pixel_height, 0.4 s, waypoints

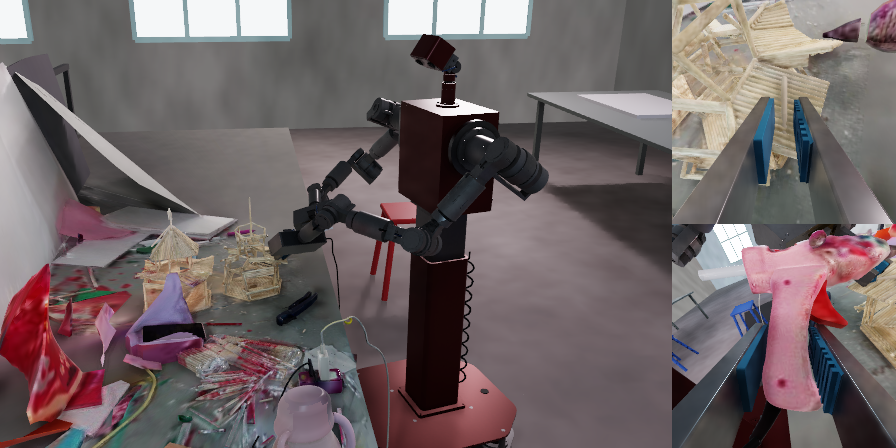R -60 761 1957, 6 24 -97, -95 32 2, 28. L -167 772 1836, -46 61 64, 85 11 51, 13. Camera 888, 0 34 94, 100 0 0

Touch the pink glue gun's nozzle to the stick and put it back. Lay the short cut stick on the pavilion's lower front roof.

R317238129499499501472 L281255121500500500498
